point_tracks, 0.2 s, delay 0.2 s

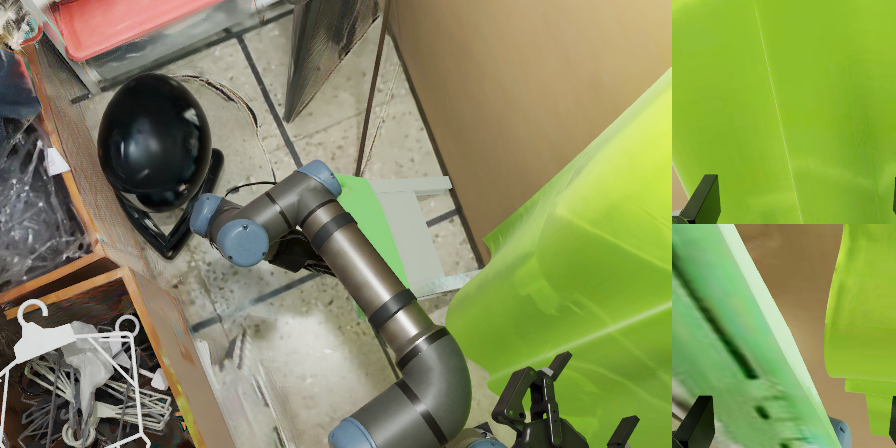R 38 94 1542, 85 36 39, 44 -7 -90, 88. L 268 164 851, 61 -63 48, 72 69 -1, 88. Camera 1808, 0 -22 -98
0: (300.0, 252.6, 1.495)
1: (343.3, 275.2, 1.590)
2: (370.2, 274.5, 1.493)
10: (540.9, 477.2, 0.794)
11: (637.3, 421.9, 0.851)
12: (560.5, 348.9, 0.851)

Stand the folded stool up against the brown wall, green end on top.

0: (305.3, 249.4, 1.482)
1: (348.7, 272.3, 1.577)
2: (376.2, 271.4, 1.480)
10: (541.1, 477.3, 0.794)
11: (637.4, 421.9, 0.851)
12: (560.6, 349.0, 0.851)
